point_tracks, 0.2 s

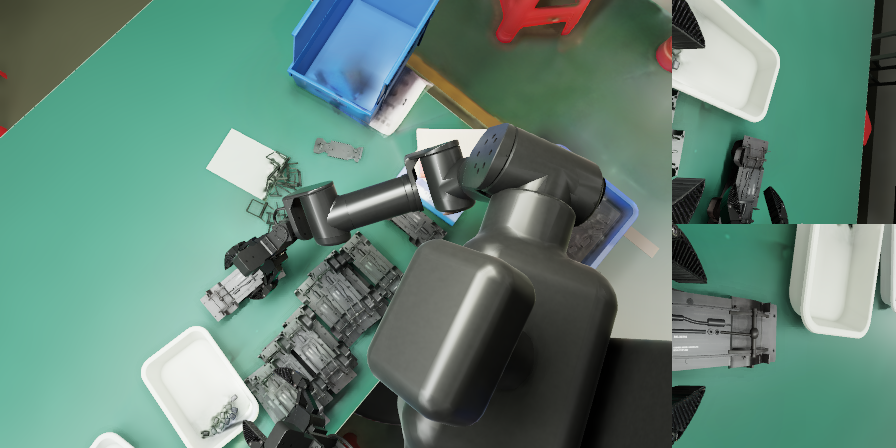R -236 143 1164, -58 56 59, -66 -75 7, 88. L -156 343 953, -69 -30 66, 52 -84 16, 105. Camera 1224, 0 -21 -98
0: (264.4, 256.5, 1.093)
1: (254.5, 298.4, 1.160)
2: (226.5, 265.4, 1.167)
10: (296.8, 428.0, 0.874)
11: (275.7, 365.9, 0.963)
12: (242.0, 421.4, 0.942)

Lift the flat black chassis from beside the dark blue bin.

0: (263.7, 254.9, 1.078)
1: (253.9, 297.4, 1.145)
2: (225.5, 263.9, 1.152)
